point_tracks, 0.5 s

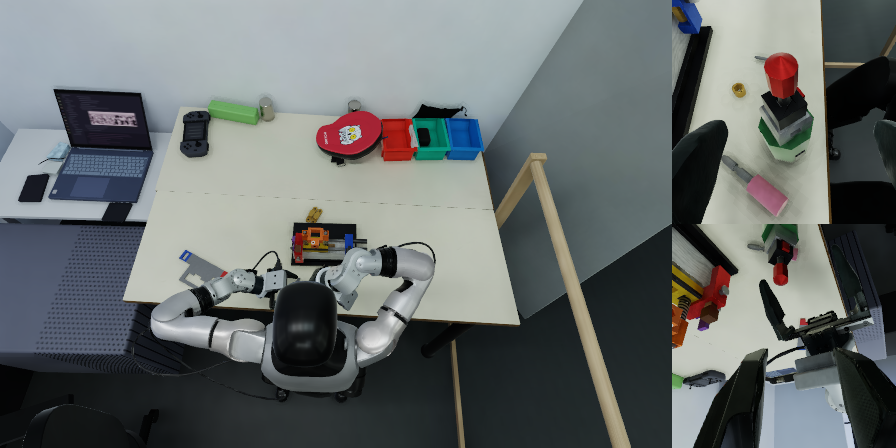R -64 149 946, -48 19 86, -48 76 -44, 37. L -120 191 1065, 81 25 54, 1 90 -43, 81. Camera 1126, 2 -48 -88
0: (333.2, 280.3, 0.843)
1: (316.2, 274.0, 0.958)
2: (304.8, 292.8, 0.933)
10: (254.3, 284.7, 1.001)
11: (292.9, 309.4, 1.044)
12: (294.2, 274.5, 1.087)

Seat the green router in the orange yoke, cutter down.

0: (333.2, 279.6, 0.844)
1: (316.4, 273.5, 0.959)
2: (304.7, 292.2, 0.934)
10: (258.3, 274.5, 1.014)
11: (289.6, 305.9, 1.058)
12: (296.6, 271.9, 1.104)
